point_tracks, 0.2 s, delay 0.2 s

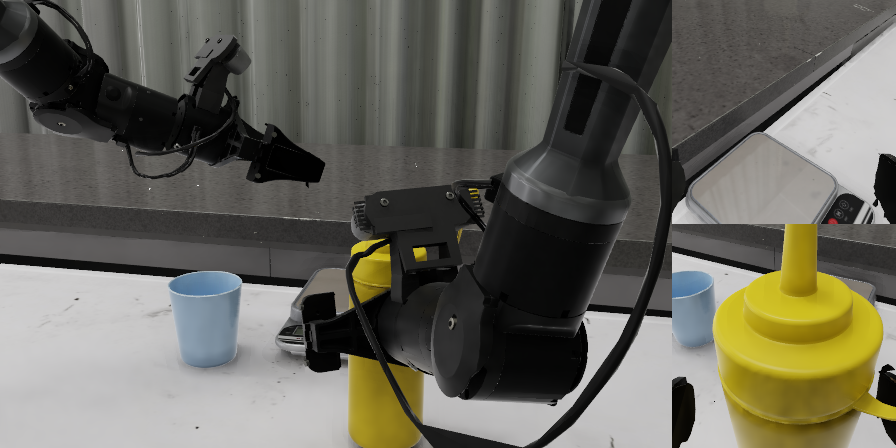R 37 71 583, -24 3 97, 97 -10 24, 100. L -47 -67 749, 84 25 48, 42 23 -88, 100. Camera 336, 0 -96 -27
0: (438.8, 328.9, 0.466)
1: (310.1, 322.4, 0.568)
2: (451.5, 302.9, 0.597)
10: (180.3, 122.1, 0.691)
11: (313.0, 168.7, 0.696)
12: (270.1, 150.8, 0.801)

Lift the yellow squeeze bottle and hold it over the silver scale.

0: (439.1, 327.2, 0.471)
1: (342.6, 315.9, 0.580)
2: (427.1, 306.8, 0.596)
10: (180.3, 121.9, 0.692)
11: (313.1, 168.5, 0.696)
12: (270.2, 150.5, 0.801)
